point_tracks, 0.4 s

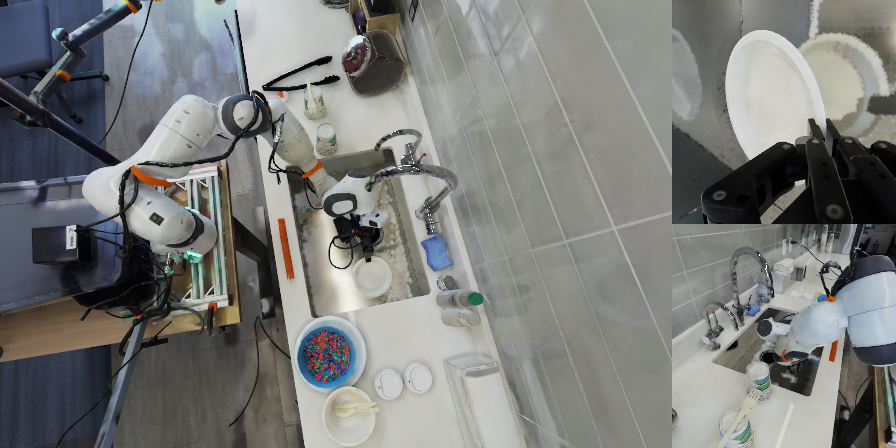R 121 130 1186, 14 85 50, -17 -48 86, 7. Camera 1244, 0 -25 -97
0: (364.8, 231.8, 1.126)
1: (368.8, 260.4, 1.175)
2: (366.9, 256.3, 1.198)

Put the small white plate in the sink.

0: (366.0, 233.5, 1.152)
1: (369.7, 260.6, 1.205)
2: (368.5, 257.6, 1.222)
